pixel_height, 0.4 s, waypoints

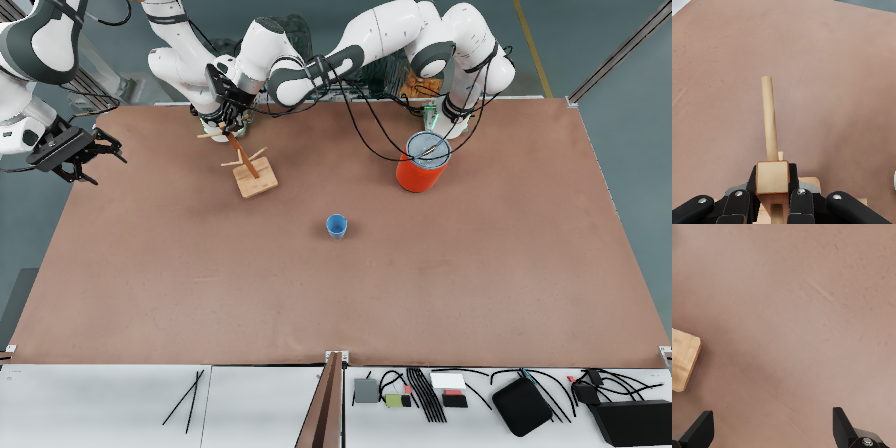R -636 634 382, 13 98 -12, -69 1 -72, 89. L -385 719 592, -61 74 -28, -41 0 91, 23. Camera 1067, -2 94 34, 100 2 0

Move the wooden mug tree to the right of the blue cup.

R111173435 L227133331500500500477
